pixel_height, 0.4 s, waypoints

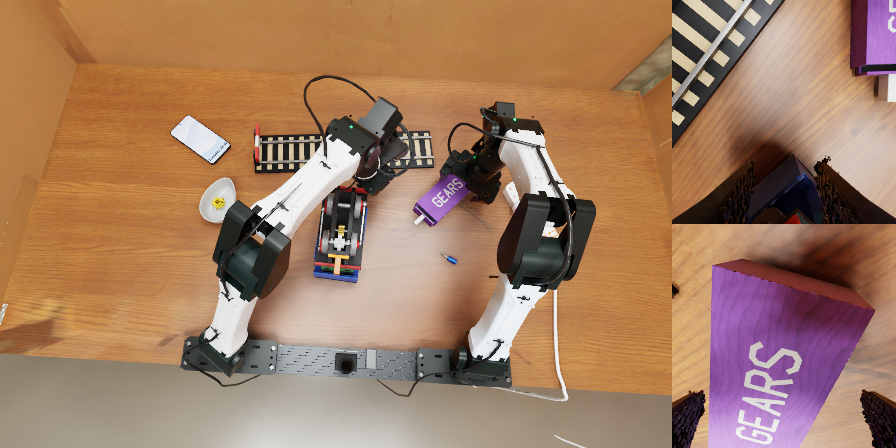R 305 845 369, -16 99 0, 83 13 -54, 85. L 91 774 357, 27 95 14, 65 -8 -75, 32. Camera 901, 1 95 31, 100 -1 0

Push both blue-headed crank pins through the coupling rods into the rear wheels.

R467194070509475504501 L360157199509506488502
